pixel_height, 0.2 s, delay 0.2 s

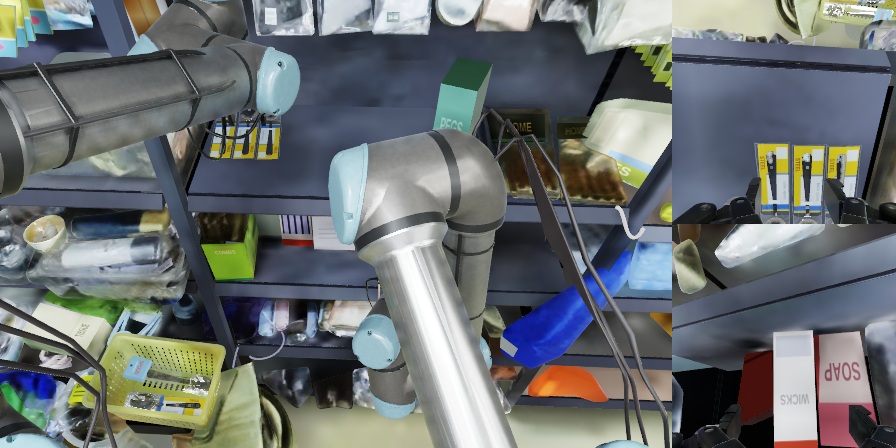R 189 821 614, 41 40 82, -90 0 45, 87. L -168 540 753, 0 95 31, -100 0 -1, 55. Camera 958, 0 75 67, 100 0 0

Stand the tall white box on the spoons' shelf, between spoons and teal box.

R430249109506499496500 L248119419500500500501
